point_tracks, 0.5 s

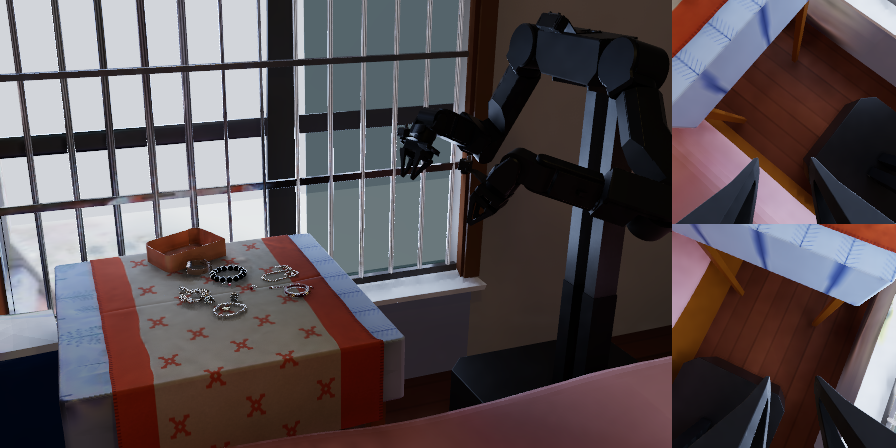R 202 -139 2152, -39 92 -7, -70 -25 67, 32. L 323 -14 1797, -45 71 55, 52 -29 80, 38. Base. Camera 795, 0 -94 -34
0: (425.1, 135.0, 2.159)
1: (415.8, 176.2, 2.134)
2: (401.5, 172.3, 2.169)
10: (503.9, 179.8, 1.732)
11: (479.2, 214.3, 1.820)
12: (470.0, 221.5, 1.774)
base: (0.000, 0.000, 0.000)

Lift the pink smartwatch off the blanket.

0: (425.0, 135.1, 2.159)
1: (415.8, 176.3, 2.134)
2: (401.3, 172.3, 2.170)
10: (503.9, 179.8, 1.732)
11: (479.1, 214.4, 1.820)
12: (470.0, 221.5, 1.774)
base: (0.025, 0.000, 0.000)
